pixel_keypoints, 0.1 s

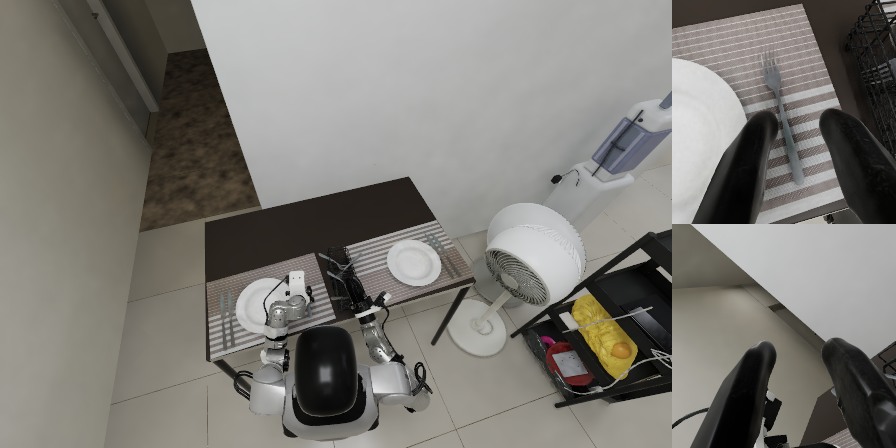R 48 171 898, -38 -91 18, 41 1 91, 28. L -114 225 1024, 2 -12 99, 100 -9 -3, 25. Camera 1061, -3 -62 -79

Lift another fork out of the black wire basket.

R531641500512586495518582505 L458617493478596487462593495
